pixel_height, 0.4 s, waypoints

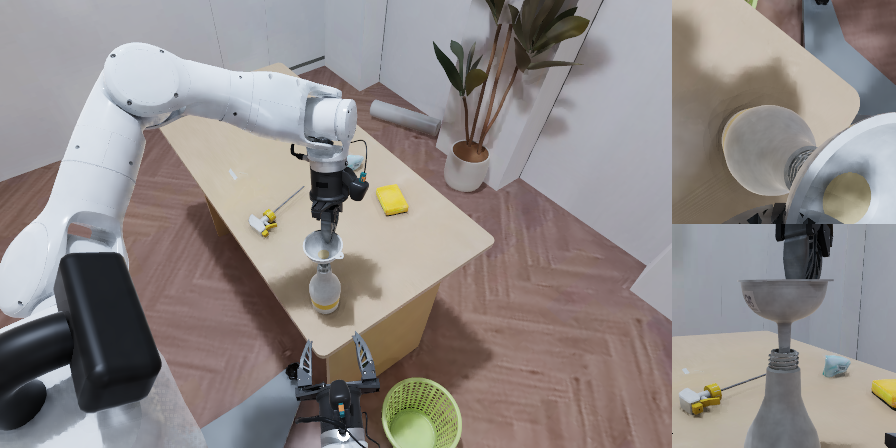R -3 749 341, -11 -4 99, 99 0 11, 84. L -17 697 565, 1 94 -35, -33 -33 -89, 5. Camera 922, 0 76 65, 100 0 0

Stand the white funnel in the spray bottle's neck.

R335344173500500500501 L328238212500500500495
